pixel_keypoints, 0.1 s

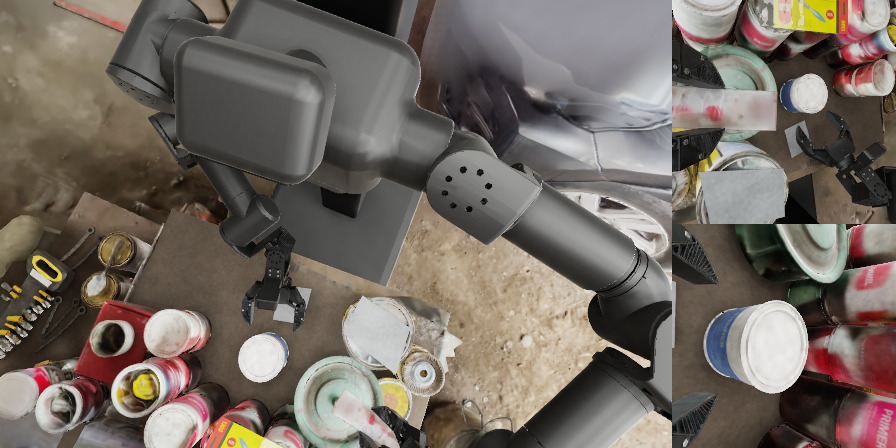R -169 274 961, -13 90 43, -99 -15 1, 107. L 68 379 708, -44 -8 89, 53 -83 19, 45. Camera 1069, 0 -22 -97

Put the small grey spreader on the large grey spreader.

R446590516468651519418638521 L575857500542781498530815503
